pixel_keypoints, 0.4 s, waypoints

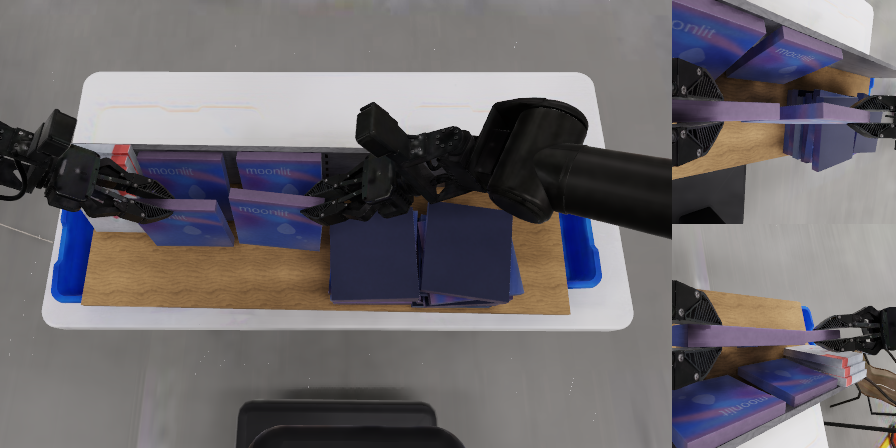R -36 -27 754, -80 22 55, 8 -88 47, 19. L -273 -28 782, 76 28 58, -2 91 -41, 18. Camera 1002, 0 -30 -95

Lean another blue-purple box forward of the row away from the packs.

R535444520471484529473467516 L250437500328482505330465495
